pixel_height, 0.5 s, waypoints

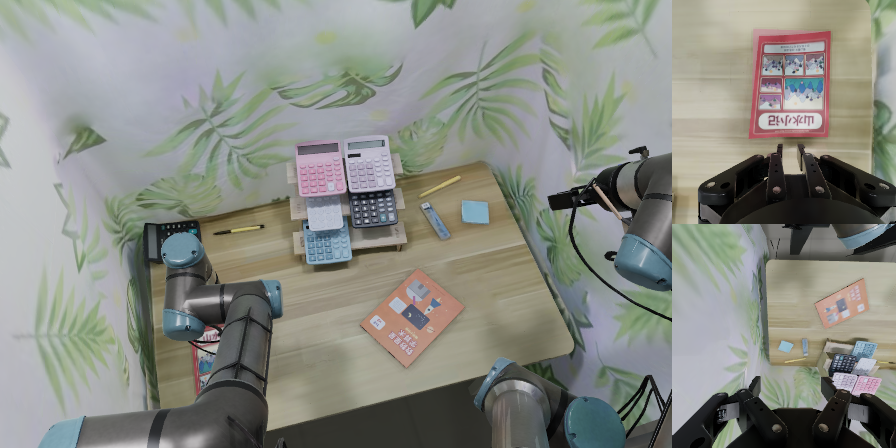R 440 779 527, -12 87 48, -97 1 -26, 88. L -294 1146 444, 0 100 0, -97 0 -25, 25. Camera 1201, 0 86 51, 100 0 0

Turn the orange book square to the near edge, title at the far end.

L295299060505481499499
